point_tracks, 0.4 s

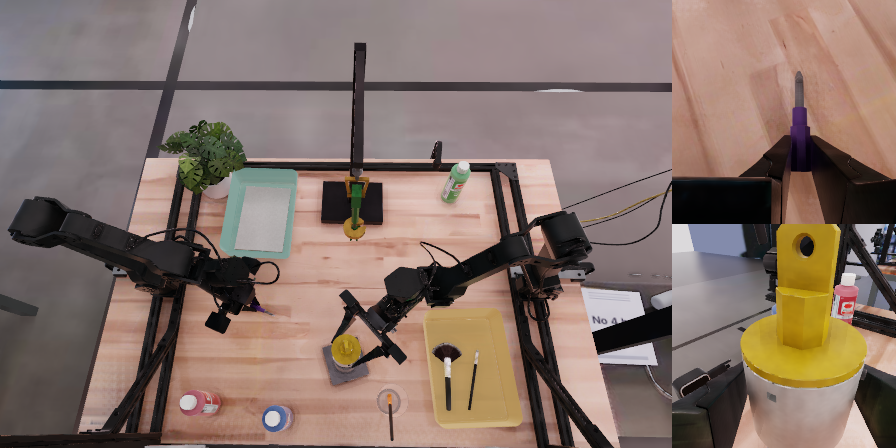R 20 258 827, -75 66 -10, -65 -68 33, 58. L -199 198 984, 50 54 68, -40 84 -37, 12. Camera 1025, -1 -43 -90
0: (389.4, 311.0, 0.839)
1: (358.8, 366.5, 0.814)
2: (333.7, 336.3, 0.840)
10: (219.2, 284.1, 0.903)
11: (250.6, 311.9, 0.978)
12: (256.8, 300.0, 0.990)

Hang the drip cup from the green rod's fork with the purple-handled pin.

0: (415.6, 280.9, 0.853)
1: (382.8, 331.1, 0.830)
2: (362.0, 306.5, 0.851)
10: (219.3, 284.1, 0.903)
11: (251.8, 309.8, 0.980)
12: (255.7, 302.2, 0.988)
